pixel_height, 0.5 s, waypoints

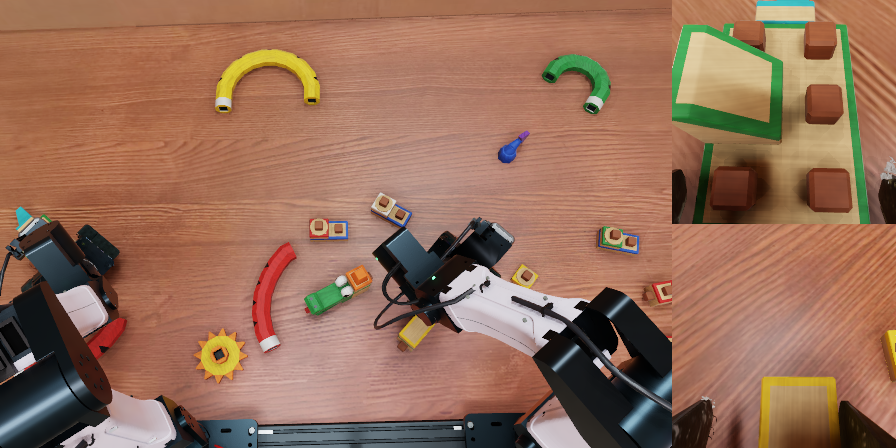R 200 863 256, 46 71 54, 73 3 -68, 58. L -453 884 258, -55 70 45, 63 0 77, 89. Camera 908, -1 94 34, 100 1 0

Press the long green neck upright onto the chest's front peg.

R473261038497500497499 L066261021499500499501
